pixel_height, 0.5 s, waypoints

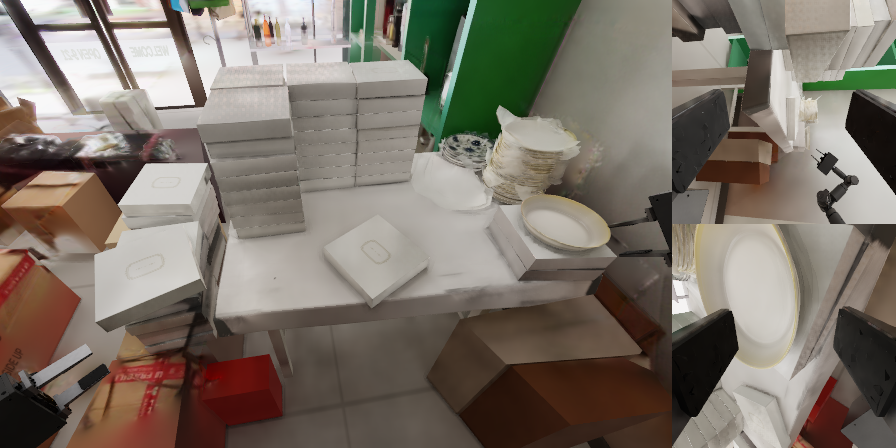R 599 443 417, -21 78 59, 27 62 -73, 55. L -453 554 210, 59 10 80, 11 -99 5, 70. Base. Head 0 44. Camera 613, 0 69 72, 100 0 0

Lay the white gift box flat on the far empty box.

R624239170500500500501 L064346078506476487499 B500500500
